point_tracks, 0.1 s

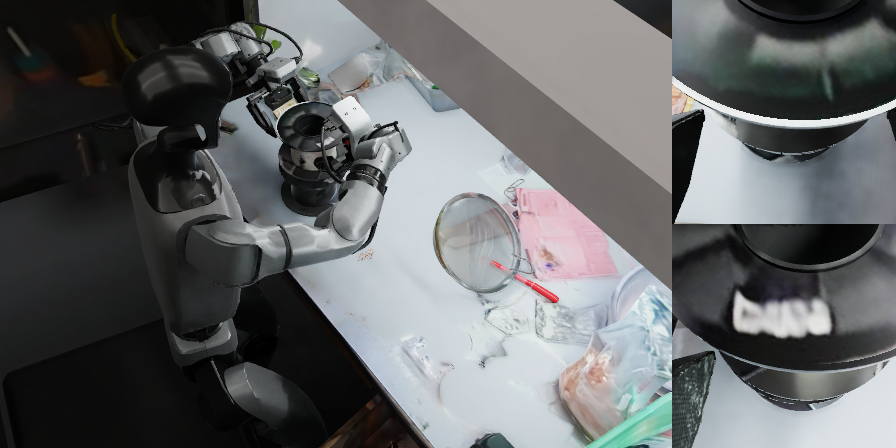R 0 -128 1480, -55 -1 84, 72 -51 46, 82. L -84 -189 1540, 53 84 14, -71 52 -47, 82. Camera 1199, 0 -64 -76
0: (375.6, 147.7, 1.379)
1: (314.7, 165.6, 1.456)
2: (356.3, 138.5, 1.503)
10: (255.3, 64.9, 1.524)
11: (269.8, 134.3, 1.517)
12: (310.5, 108.5, 1.564)

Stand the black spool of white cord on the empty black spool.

0: (371.2, 143.5, 1.381)
1: (310.2, 162.6, 1.456)
2: (350.5, 134.0, 1.504)
10: (257.1, 63.6, 1.518)
11: (271.7, 133.0, 1.508)
12: (313.5, 107.1, 1.553)
